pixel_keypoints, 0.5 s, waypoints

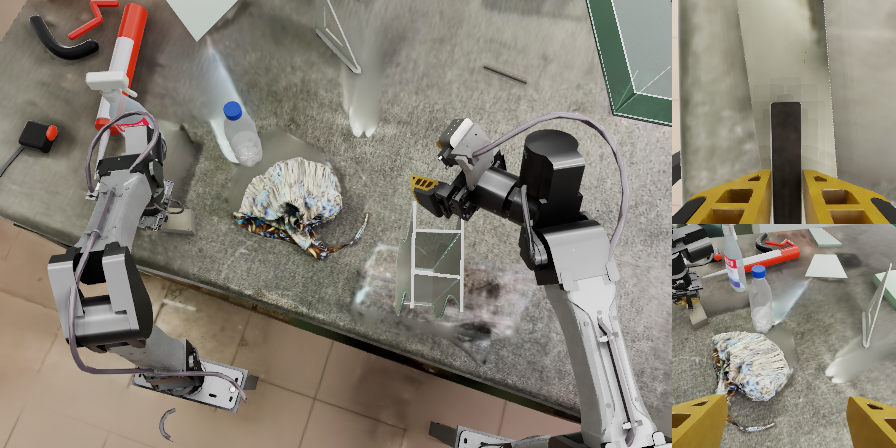R 136 -87 752, -70 -41 58, 61 -77 19, 60. L -370 -18 1046, -30 27 92, 19 -92 33, 14. Camera 1051, 0 -30 -96

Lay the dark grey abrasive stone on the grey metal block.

R668458499577443499611377500 L314459517314480511312494516
